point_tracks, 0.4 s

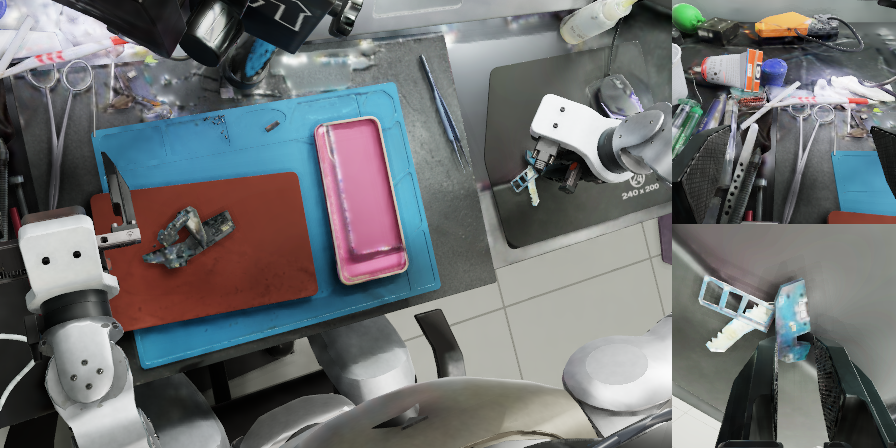R 256 -68 843, -34 7 94, 43 -88 22, 18. L -228 -42 570, -29 -91 31, 93 -19 32, 82. Camera 702, 33 -6 -94
0: (624.6, 149.9, 0.730)
1: (545.8, 180.5, 0.839)
2: (557.6, 152.7, 0.847)
10: (78.6, 312.6, 0.534)
11: (116.5, 160.8, 0.587)
12: (-18.0, 182.6, 0.554)

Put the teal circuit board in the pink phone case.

0: (641.3, 146.2, 0.709)
1: (561.3, 171.2, 0.820)
2: (567.6, 156.3, 0.824)
